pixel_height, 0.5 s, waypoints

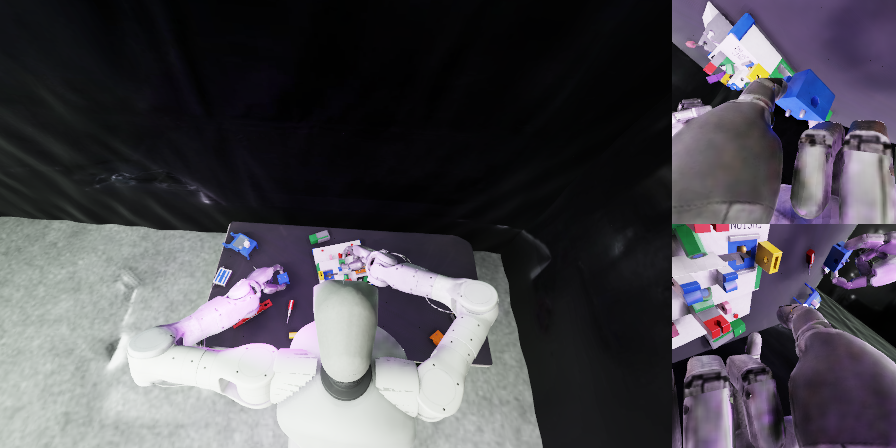R 58 1159 550, -67 74 -4, -24 -26 -94, 29, tips -40 -76 199, -36 -111 197, -18 -75 99, 1 -78 91, 19 -87 80. L -188 1207 489, 55 82 15, -33 5 94, 38, tips -45 73 198, -45 122 199, -17 75 101, 3 76 93, 21 82 84. Camera 1324, 2 85 53, 100 -2 0

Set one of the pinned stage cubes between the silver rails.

R338263164484528510503t500500500i500501500 L313258120500503500496t500500500
